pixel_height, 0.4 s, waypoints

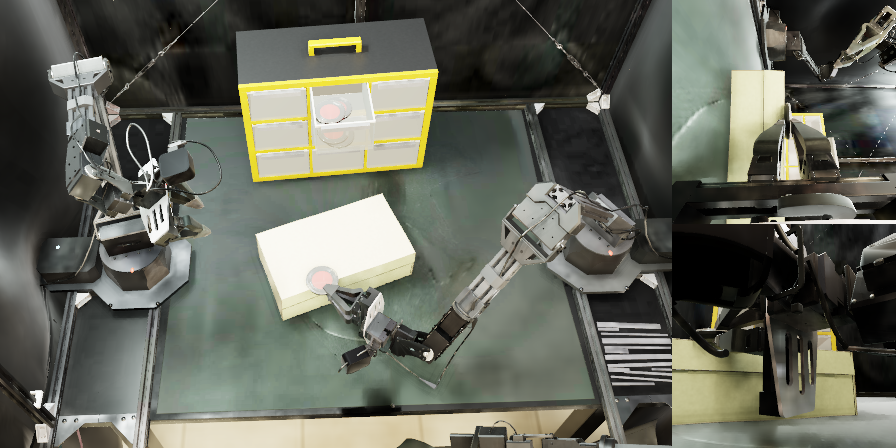R -10 1168 634, -84 0 54, -1 -100 -1, 11. L -230 996 681, 68 71 18, -27 1 96, 61. Camera 1264, 0 83 56, 100 0 0

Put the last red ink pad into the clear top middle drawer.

R331276142499500497489 L201218268500500500500
